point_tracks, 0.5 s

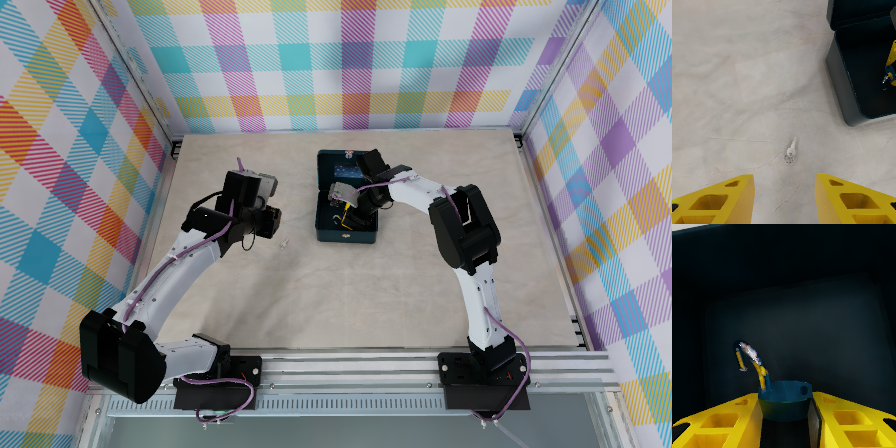R 29 -17 1084, -55 39 74, 18 -81 56, 24. L -165 -21 909, 18 -12 98, 96 23 -15, 31. Camera 966, -3 -51 -86
0: (373.2, 199.2, 0.995)
1: (345.2, 224.4, 1.071)
2: (347.9, 211.8, 1.096)
10: (244.8, 220.9, 0.792)
11: (276.0, 217.4, 0.906)
12: (255.7, 212.4, 0.913)

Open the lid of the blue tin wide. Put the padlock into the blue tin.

0: (367.7, 199.7, 1.004)
1: (339.8, 220.0, 1.086)
2: (341.3, 211.8, 1.100)
10: (242.1, 224.5, 0.789)
11: (274.9, 221.0, 0.901)
12: (254.5, 215.5, 0.910)
